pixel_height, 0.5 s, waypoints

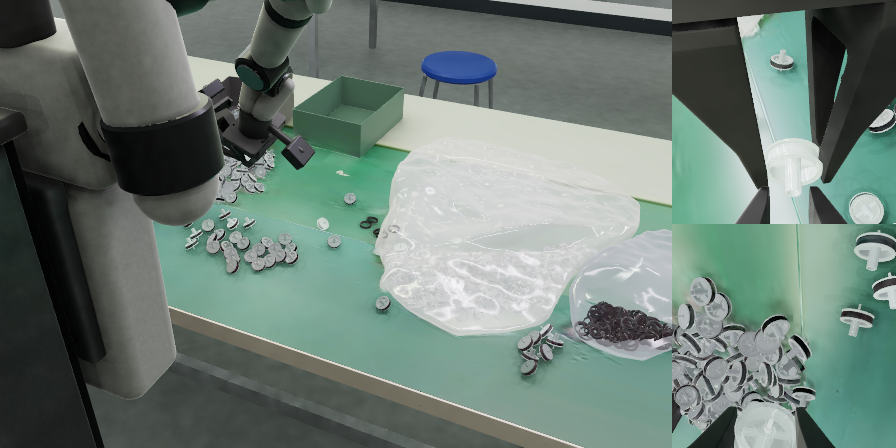R -152 558 1054, -19 89 42, -50 28 -82, 21. L -171 557 1072, 72 49 -49, -65 26 -71, 14. Camera 692, 0 55 83, 100 0 0

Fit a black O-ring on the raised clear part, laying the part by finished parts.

R250157135500501501494 L242153135500500500486
